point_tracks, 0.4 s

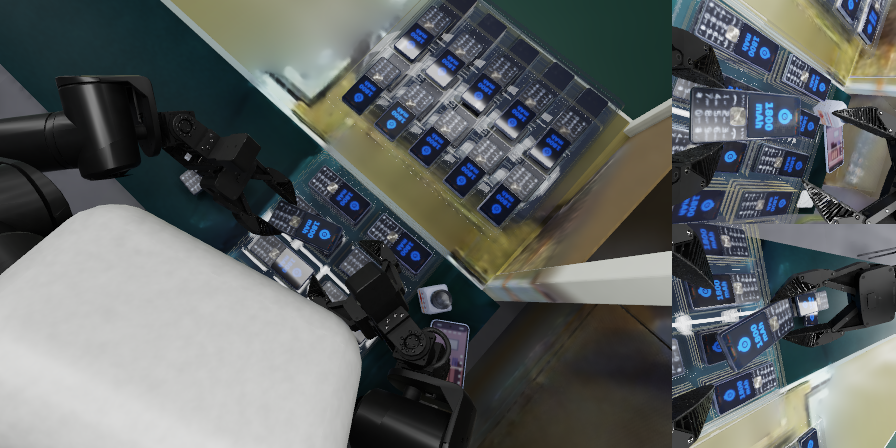R -1 58 717, -44 -46 77, 80 -58 10, 92. L -93 -12 761, 60 51 62, -43 86 -29, 55. Camera 891, 0 -17 -99
0: (370.1, 298.9, 0.624)
1: (309.1, 276.6, 0.711)
2: (361.3, 238.2, 0.723)
10: (236.8, 180.0, 0.687)
11: (275.9, 235.2, 0.750)
12: (294.8, 200.3, 0.772)

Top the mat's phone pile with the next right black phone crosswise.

0: (370.0, 298.9, 0.624)
1: (309.1, 276.6, 0.711)
2: (361.3, 238.1, 0.723)
10: (235.5, 180.9, 0.688)
11: (278.1, 231.6, 0.753)
12: (292.6, 203.3, 0.770)
